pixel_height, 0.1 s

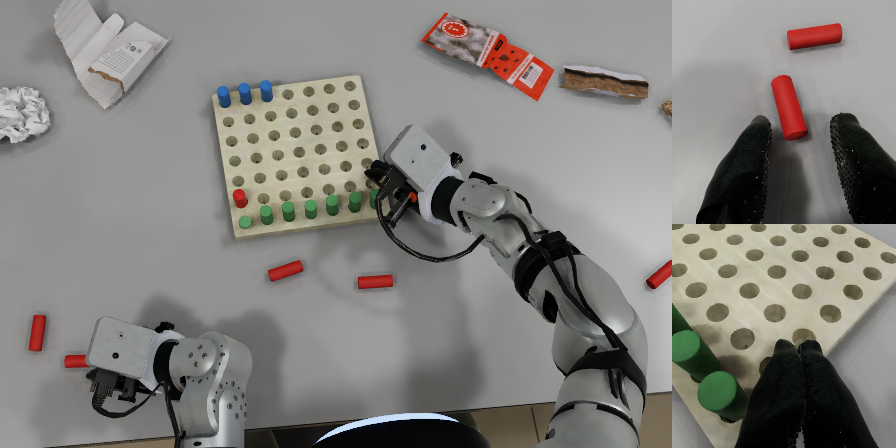R 47 940 402, -70 50 51, 59 -1 81, 0. L -257 949 185, -84 52 16, 19 1 98, 30. Camera 963, 0 94 34, 100 0 0

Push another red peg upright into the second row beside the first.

R377176017497500498500 L099360006500500500499
